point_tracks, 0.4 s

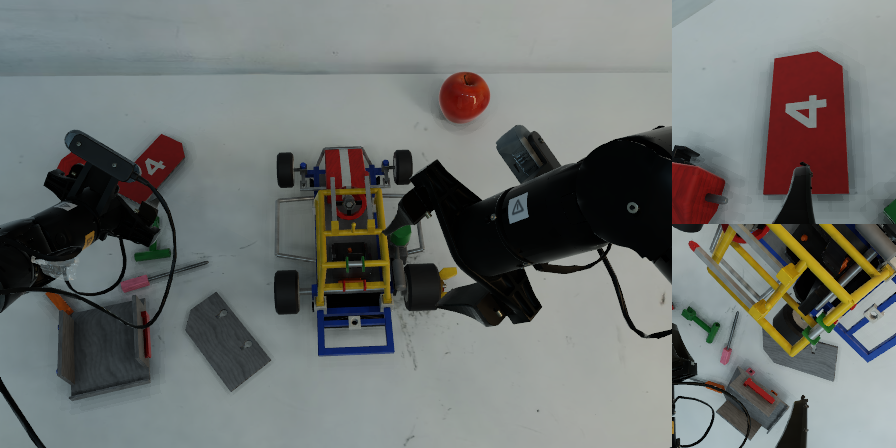R 81 33 497, -44 27 86, 59 81 5, 76. L -272 -44 733, 15 -33 93, 85 52 5, 65. Camera 684, 0 -53 -85
0: (522.7, 225.6, 0.394)
1: (394.5, 218.2, 0.494)
2: (455.8, 303.1, 0.499)
10: (79.6, 220.5, 0.621)
11: (159.6, 207.6, 0.735)
12: (104.1, 174.5, 0.731)

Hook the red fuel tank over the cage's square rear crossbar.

0: (567.4, 209.5, 0.379)
1: (420.6, 196.7, 0.470)
2: (453.0, 288.3, 0.470)
10: (82.0, 199.0, 0.636)
11: (143.3, 180.6, 0.756)
12: (79.3, 165.1, 0.741)
